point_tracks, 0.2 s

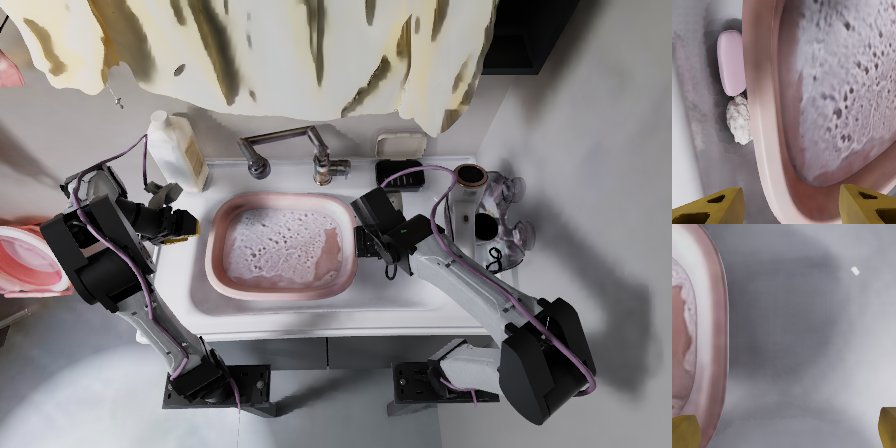R 105 31 870, 5 -3 100, 100 -7 -5, 77. L -329 23 926, 59 28 76, 80 -27 -53, 41. Camera 907, 1 -47 -88
0: (390.9, 243.2, 0.750)
1: (363.0, 240.4, 0.872)
2: (409.2, 237.3, 0.867)
10: (138.4, 218.7, 0.835)
11: (198.0, 230.5, 0.910)
12: (181.1, 237.6, 0.942)

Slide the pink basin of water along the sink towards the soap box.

0: (376.1, 233.0, 0.774)
1: (353.8, 235.8, 0.897)
2: (396.0, 233.9, 0.890)
10: (139.3, 222.3, 0.875)
11: (198.3, 232.4, 0.936)
12: (186.5, 239.7, 0.971)
